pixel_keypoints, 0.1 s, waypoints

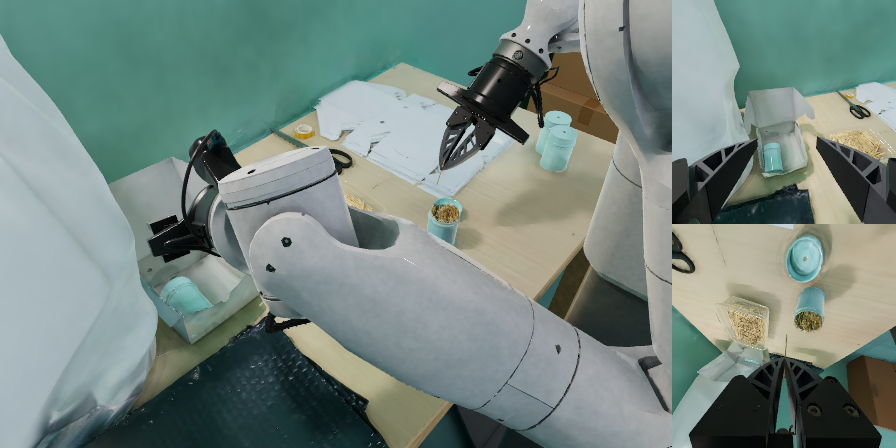R 164 -94 784, -56 81 19, 77 59 -27, 1. L -142 -10 589, -44 -6 89, 84 -37 40, 80. Camera 616, 0 -73 -68

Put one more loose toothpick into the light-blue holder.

R668322529609409512616417509
